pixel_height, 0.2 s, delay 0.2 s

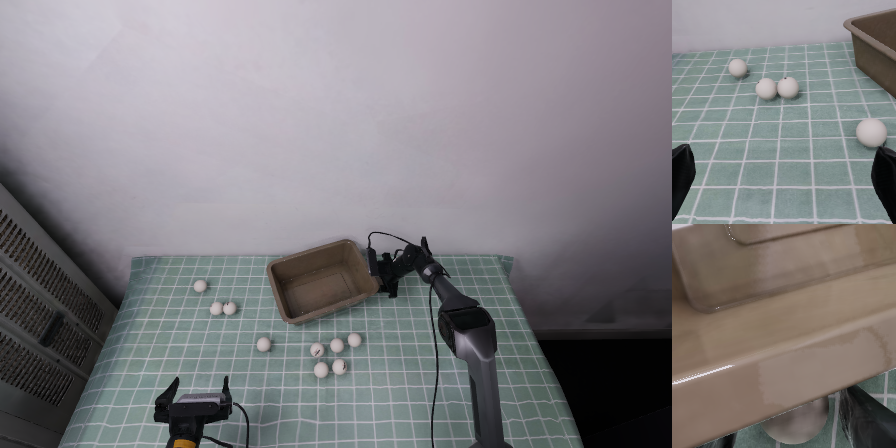R 160 919 605, -34 91 22, -9 -27 96, 52. L -283 795 248, -8 34 94, 99 10 5, 100. Camera 950, 2 73 68, 100 -2 0

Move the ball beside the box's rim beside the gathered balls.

R378282027500500500484 L202383155
